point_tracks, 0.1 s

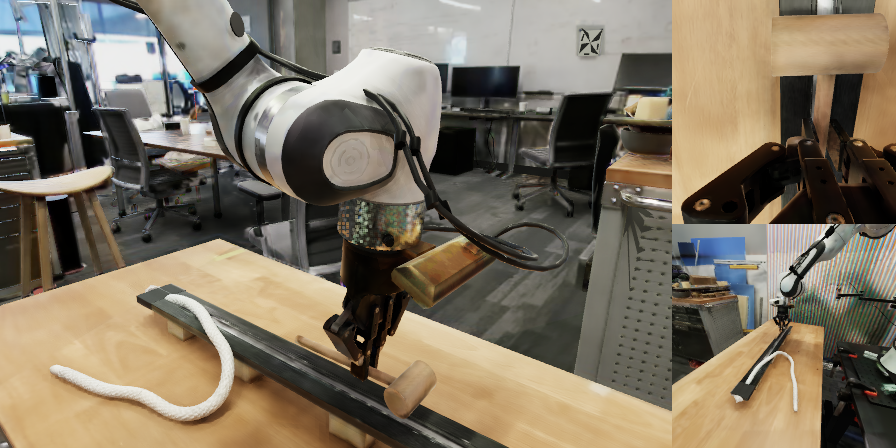R 34 166 551, -7 92 38, -66 24 -71, 11. Camera 430, -1 -95 -31
0: (374.4, 275.1, 0.506)
1: (372.4, 358.8, 0.562)
2: (356.3, 370.8, 0.540)

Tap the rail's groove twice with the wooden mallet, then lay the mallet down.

0: (412.0, 271.5, 0.469)
1: (398.0, 360.8, 0.525)
2: (388.0, 369.2, 0.511)
